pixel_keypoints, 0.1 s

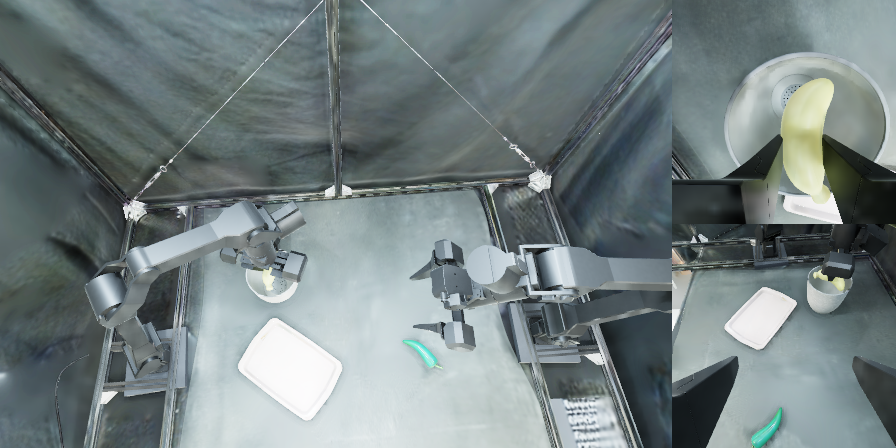R 151 142 729, -74 30 60, 2 -89 46, 86. L -158 107 937, 1 45 89, 96 25 -14, 23. Camera 1011, -2 -44 -90

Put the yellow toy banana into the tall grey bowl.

R644596500 L425541513439572513431569510
